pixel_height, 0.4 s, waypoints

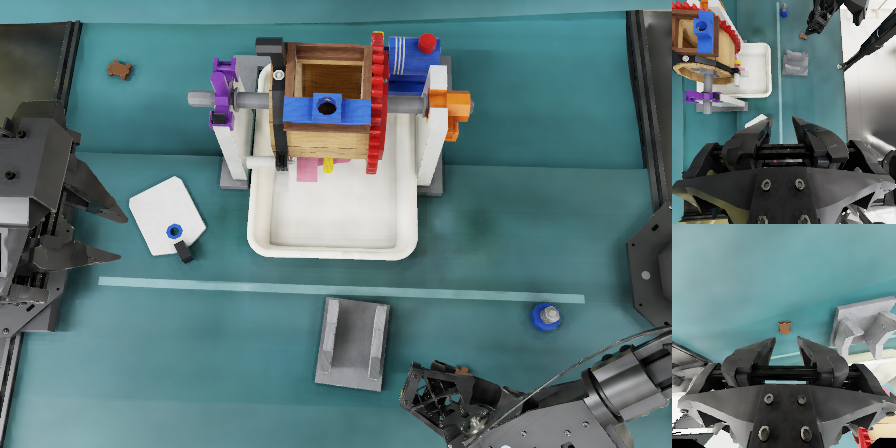R 142 730 23, 9 96 26, -94 -1 35, 38. L -215 527 155, 58 81 -4, -5 -2 -100, 32. Camera 785, -1 95 30, 100 1 0

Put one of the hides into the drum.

R464392058500498500499 L117235251502499501501
